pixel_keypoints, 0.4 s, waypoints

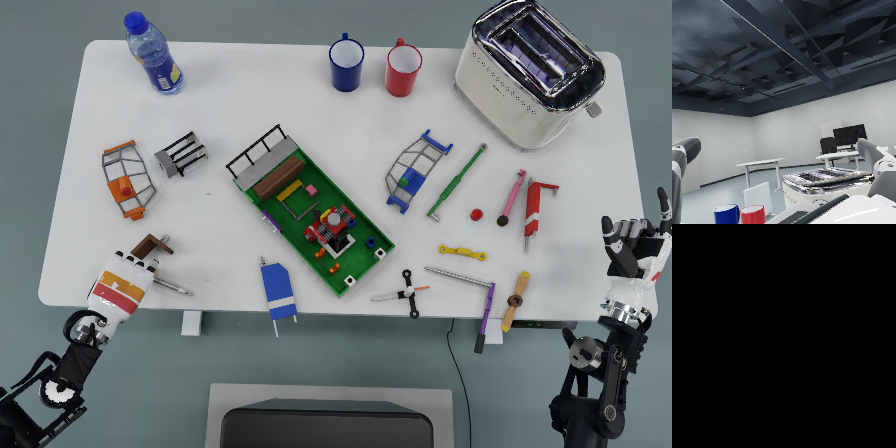R 467 -28 809, -32 -91 -26, 88 -39 27, 105, tips -6 68 201, -8 195 210, -16 119 145, -37 123 145, -55 128 144. L -363 105 978, -9 -7 99, 43 -90 -2, 54, tips -16 108 186, -13 188 188, 1 134 131, 21 141 129, 39 150 128. Camera 1023, 0 -29 -96

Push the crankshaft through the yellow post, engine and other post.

R810575500769495501825452499 L294598533321551528304608529
